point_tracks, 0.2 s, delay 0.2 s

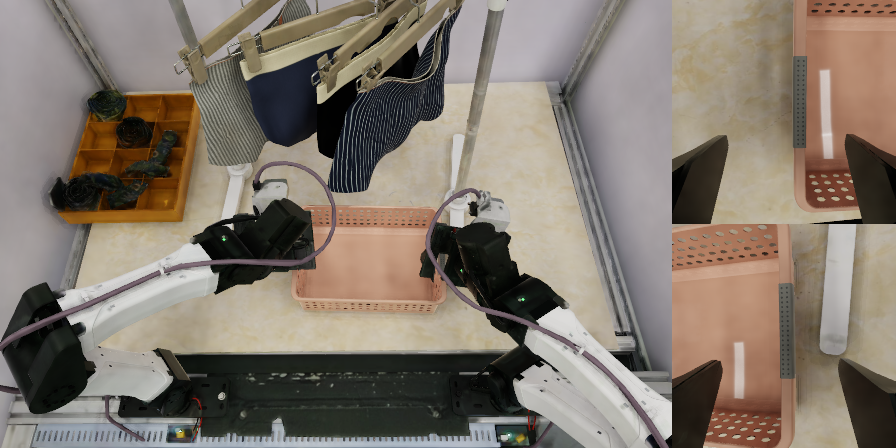R 209 62 913, -10 -38 92, 97 15 17, 86. L -97 51 924, 12 -22 97, 99 -3 -13, 86. Camera 955, -4 -48 -87
0: (470.9, 289.6, 0.803)
1: (421.3, 253.2, 0.905)
2: (474.6, 261.0, 0.922)
10: (268.6, 270.4, 0.808)
11: (312.2, 250.2, 0.918)
12: (257.2, 251.5, 0.931)

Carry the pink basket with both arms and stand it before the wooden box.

0: (469.0, 287.7, 0.816)
1: (426.4, 253.1, 0.919)
2: (465.8, 258.5, 0.933)
10: (272.7, 271.0, 0.822)
11: (308.3, 251.3, 0.934)
12: (267.4, 252.3, 0.944)
